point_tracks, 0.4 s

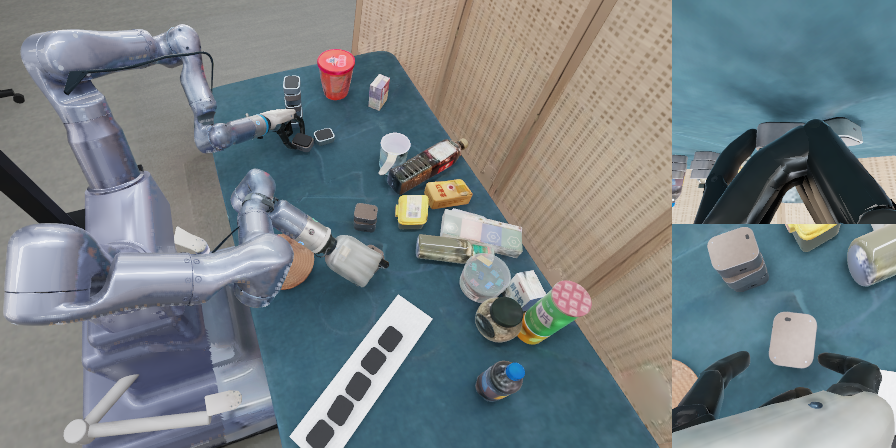R 64 77 919, 21 4 98, 86 46 -20, 61, tips 8 88 127, -2 137 145, -13 80 91, -31 83 85, -46 81 73. L -112 -245 1188, 64 60 49, 36 -79 49, 46, tips 13 93 120, 31 132 139, 33 73 86, 42 80 64, 58 79 56. Camera 907, 0 -53 -85
0: (355.7, 259.8, 0.801)
1: (348.7, 249.2, 0.927)
2: (379.5, 266.0, 0.911)
3: (0.008, 0.088, 0.127)
4: (-0.002, 0.137, 0.145)
5: (-0.013, 0.080, 0.091)
6: (-0.031, 0.083, 0.085)
7: (-0.046, 0.081, 0.073)
10: (269.2, 112.1, 1.130)
11: (302.8, 134.1, 1.204)
12: (293.7, 149.4, 1.172)
13: (0.013, 0.093, 0.120)
14: (0.031, 0.132, 0.139)
15: (0.033, 0.073, 0.086)
16: (0.042, 0.080, 0.064)
17: (0.058, 0.079, 0.056)

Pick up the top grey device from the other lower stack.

0: (354.2, 259.9, 0.804)
1: (348.3, 249.0, 0.931)
2: (380.7, 269.7, 0.910)
10: (269.5, 115.4, 1.141)
11: (301.4, 139.3, 1.210)
12: (295.1, 150.0, 1.187)
13: (0.013, 0.092, 0.121)
14: (0.031, 0.131, 0.139)
